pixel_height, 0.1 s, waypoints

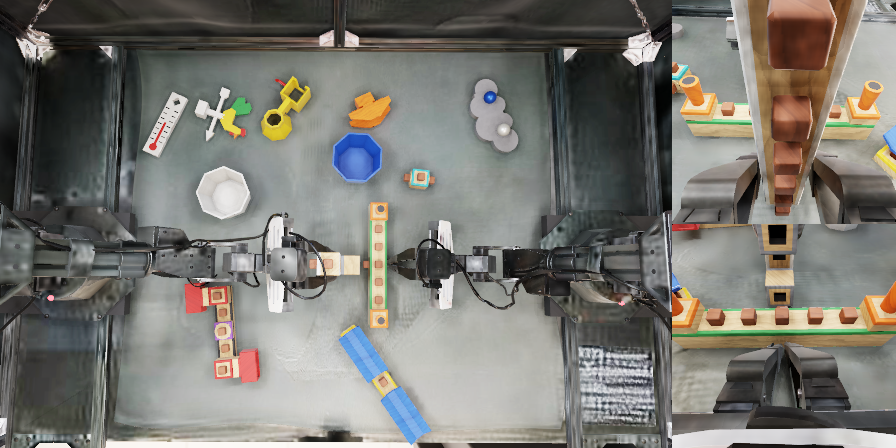R 112 846 9, -82 58 1, 2 1 100, 0. L -4 787 6, 87 50 -2, 0 -3 -100, 31. Camera 864, 1 100 10, 100 -1 0

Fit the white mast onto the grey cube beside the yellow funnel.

R394264018500499500500 L328264066500499504487
